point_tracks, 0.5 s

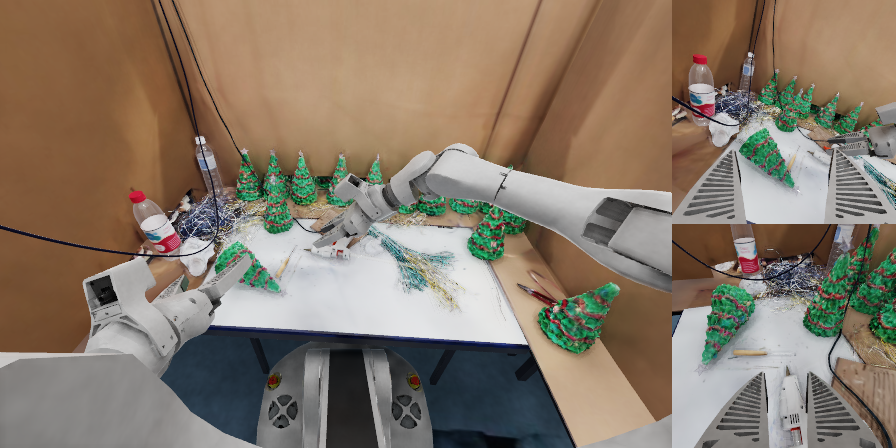R -40 35 763, -68 40 62, 29 -62 73, 54. L -224 87 503, 2 -28 96, 94 -31 -11, 119. Base. Camera 595, 0 -77 -63
0: (352.3, 218.6, 0.689)
1: (317.4, 245.2, 0.736)
2: (326.0, 228.1, 0.789)
10: (177.8, 308.3, 0.388)
11: (249.2, 259.6, 0.496)
12: (182.2, 281.8, 0.511)
base: (0.000, 0.000, 0.000)

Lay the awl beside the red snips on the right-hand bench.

0: (337.5, 234.4, 0.648)
1: (303.0, 252.1, 0.719)
2: (320.4, 236.2, 0.764)
10: (177.9, 308.2, 0.388)
11: (249.2, 259.7, 0.496)
12: (182.3, 281.7, 0.511)
base: (0.000, 0.000, -0.001)
